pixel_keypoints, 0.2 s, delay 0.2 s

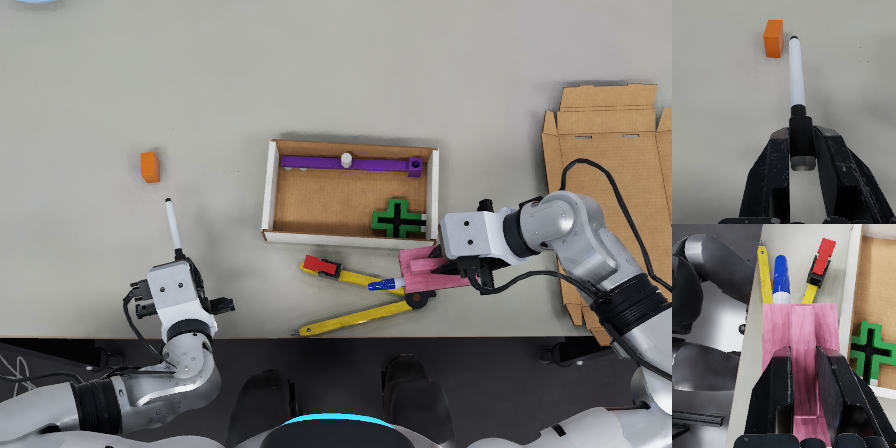R 121 45 821, -66 30 69, -13 -95 29, 14. L -196 54 881, -23 -65 72, 97 -24 9, 13. Camera 938, 0 -28 -96

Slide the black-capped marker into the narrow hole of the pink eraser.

R687509503604570503600546499 L345681484377567485361566490
